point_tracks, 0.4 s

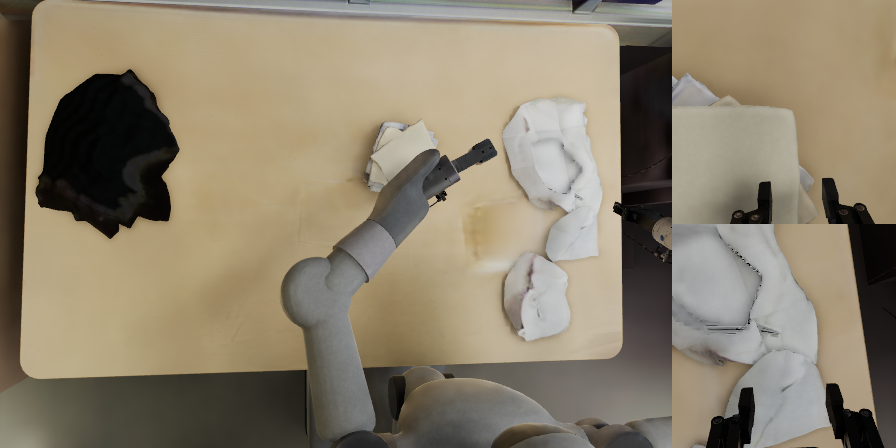R 678 -35 1271, -4 -34 94, 99 13 9, 49. L 233 -101 1331, 16 -5 99, 53 85 -4, 35. Camera 1403, 11 -3 -99
0: (661.4, 227.0, 1.158)
1: (616.2, 206.9, 1.268)
2: (644.3, 211.0, 1.274)
10: (433.2, 181.0, 1.213)
11: (438.5, 191.9, 1.330)
12: (426.4, 172.6, 1.333)

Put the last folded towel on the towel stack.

0: (661.3, 227.1, 1.158)
1: (616.0, 207.0, 1.268)
2: (644.3, 211.0, 1.274)
10: (412.0, 189.6, 1.153)
11: (421.4, 195.9, 1.270)
12: (406.4, 176.9, 1.271)
